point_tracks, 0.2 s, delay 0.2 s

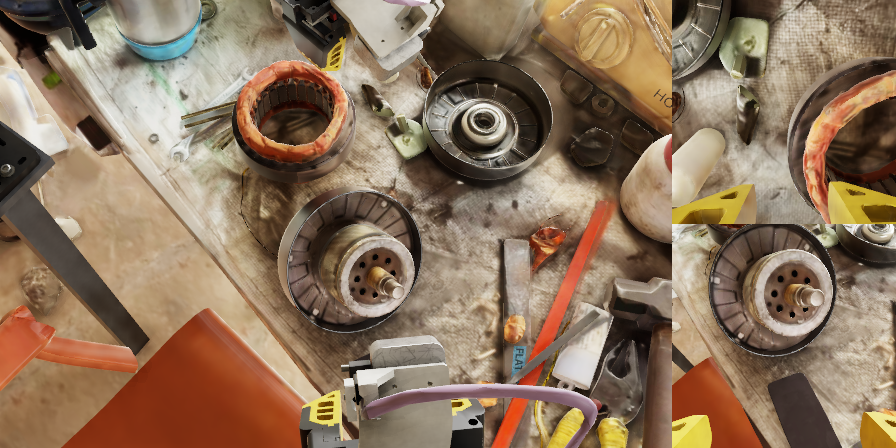R 34 126 539, -6 -48 88, 100 -9 2, 61. L 10 -162 713, 12 54 83, -78 57 -26, 29. Camera 693, -1 -43 -90
0: (410.9, 550.3, 0.434)
1: (327.4, 409.8, 0.538)
2: (443.3, 398.5, 0.540)
10: (329.9, -62.3, 0.614)
11: (325.9, 62.1, 0.707)
12: (367.5, 34.5, 0.720)

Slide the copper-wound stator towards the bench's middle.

0: (411.0, 550.5, 0.434)
1: (328.0, 409.6, 0.538)
2: (442.7, 398.5, 0.540)
10: (365.7, -71.6, 0.623)
11: (342.9, 47.1, 0.720)
12: (390.6, 18.8, 0.735)
